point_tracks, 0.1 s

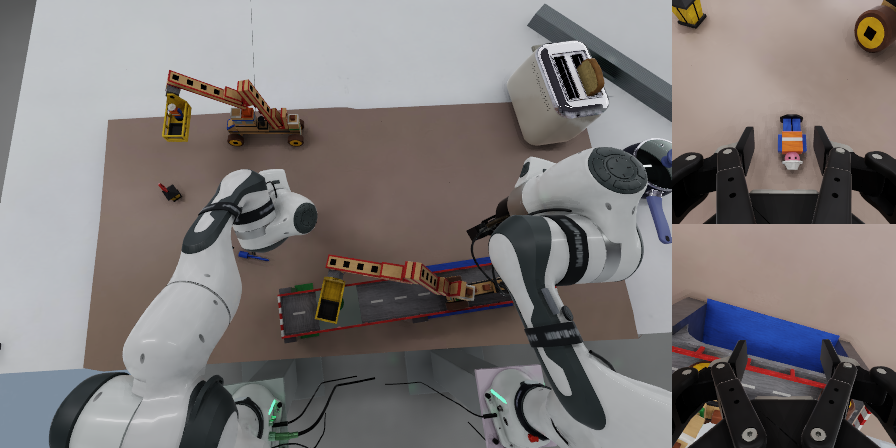R 347 9 716, -1 23 97, 91 -41 10, 67. L -264 -96 941, -58 -24 77, 57 -80 18, 54. Camera 934, 1 -23 -97
0: (515.6, 214.7, 0.600)
1: (469.5, 235.8, 0.712)
2: (501.8, 220.3, 0.721)
10: (265.1, 199.4, 0.848)
11: (256.5, 182.8, 0.948)
12: (241.6, 201.9, 0.935)

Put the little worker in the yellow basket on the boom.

0: (515.6, 214.7, 0.599)
1: (469.5, 235.8, 0.712)
2: (501.9, 220.2, 0.721)
10: (266.3, 198.0, 0.862)
11: (258.0, 181.7, 0.962)
12: (243.1, 200.6, 0.949)
